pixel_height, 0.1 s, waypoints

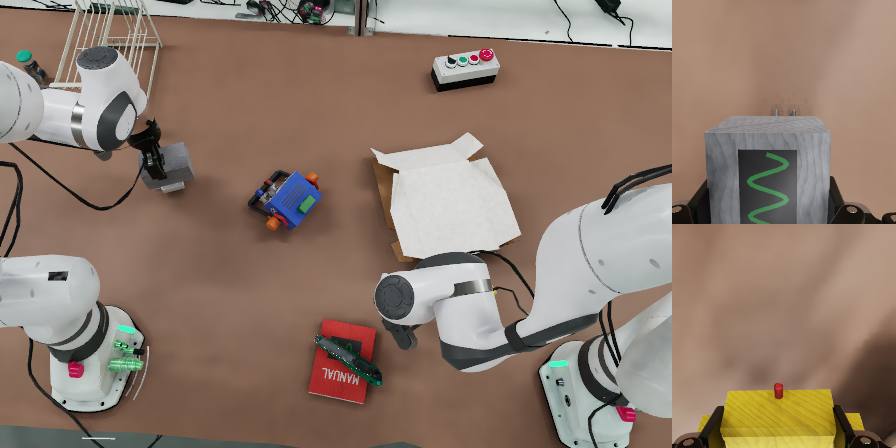R 250 1028 305, 44 87 24, -46 -1 89, 73. L -414 1001 634, -1 100 0, -29 0 96, 73. Camera 1110, 1 90 43, 100 -1 0

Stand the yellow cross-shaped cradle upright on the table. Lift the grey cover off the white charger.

R447297100500499500460 L168160119499501499460
